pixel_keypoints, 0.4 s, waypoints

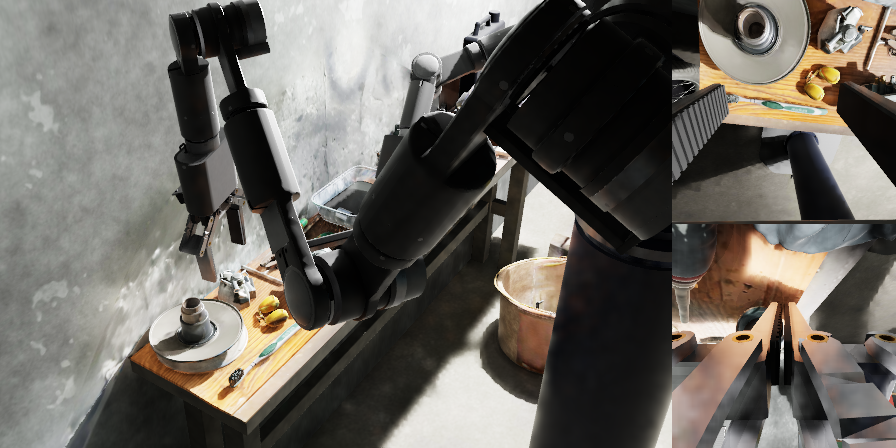R 85 34 1312, -24 95 -18, 94 18 -28, 2. L -156 51 1054, 5 78 62, 39 -59 71, 74. Camera 774, 0 -84 -55

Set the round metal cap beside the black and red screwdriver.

R563435500538528502557534499 L386450518414521516382582518
